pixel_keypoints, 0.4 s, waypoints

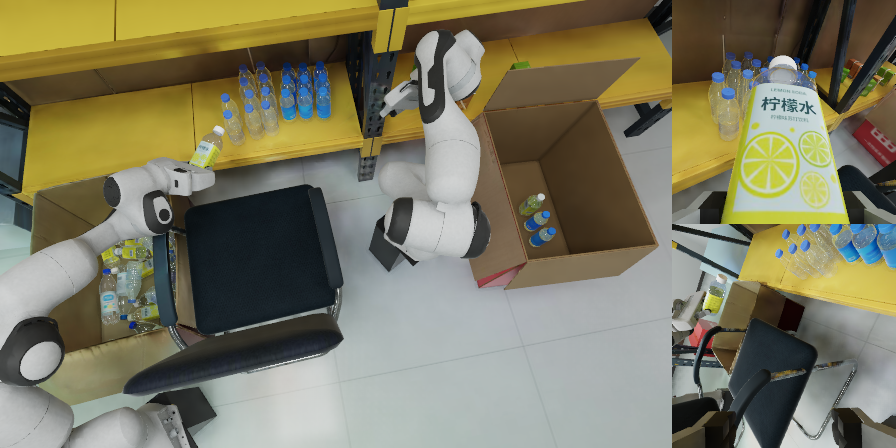R 154 -320 1115, -68 49 54, 49 -24 84, 55. L -408 -170 1151, 44 -34 83, 89 28 -35, 56. Camera 1734, 0 -34 -94

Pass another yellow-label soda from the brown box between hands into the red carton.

R548286420510339412518331425 L372418467414404448407392435
